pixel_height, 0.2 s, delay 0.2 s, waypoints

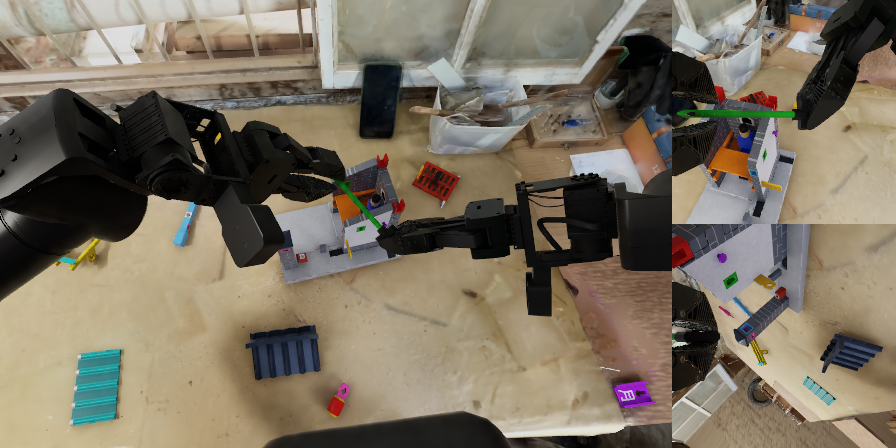R 74 516 203, -89 45 6, -38 -65 -65, 9. L -2 470 275, 64 72 26, -64 69 -33, 17. Camera 718, 0 91 40, 100 0 0

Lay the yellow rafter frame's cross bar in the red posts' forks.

R386239202500500500491 L327180258500500500501
